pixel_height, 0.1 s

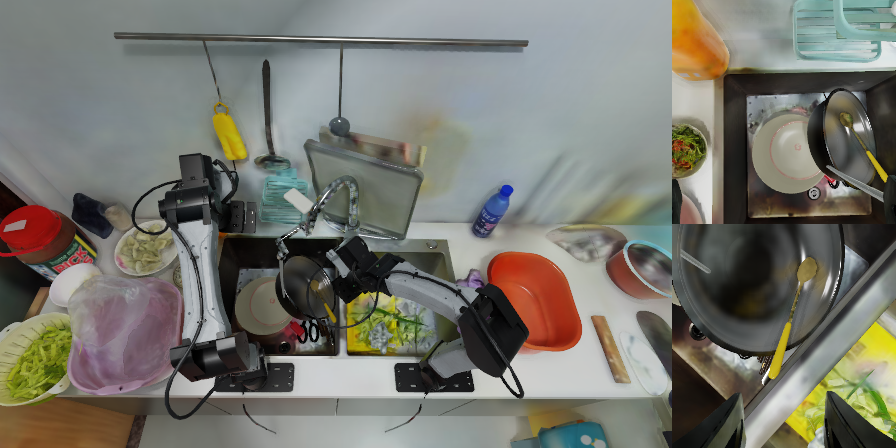R 33 897 405, -36 90 25, 74 11 67, 41. L -232 669 467, 1 87 50, 100 0 -1, 98. Camera 1178, 2 83 56, 100 -2 0

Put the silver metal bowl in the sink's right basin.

R329294256497491502499
